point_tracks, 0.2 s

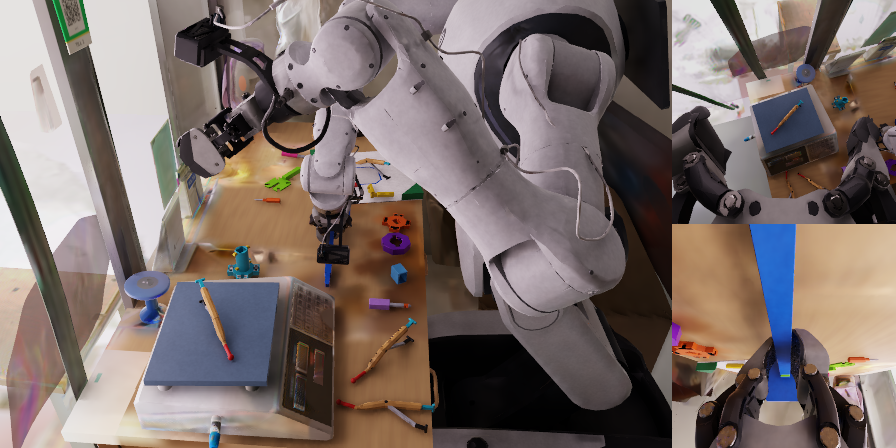R -11 24 1338, 1 51 86, -100 -5 4, 15. L -162 -110 754, -76 33 56, 32 -55 77, 120. Camera 825, 0 -82 -58
0: (330.0, 206.8, 1.235)
1: (338.6, 234.8, 1.337)
2: (323.6, 234.1, 1.339)
10: (276.7, 98.7, 0.688)
11: (236.6, 118.6, 0.808)
12: (184.3, 165.6, 0.700)

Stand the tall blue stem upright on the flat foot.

0: (330.0, 202.4, 1.228)
1: (335.4, 230.8, 1.331)
2: (326.8, 230.4, 1.331)
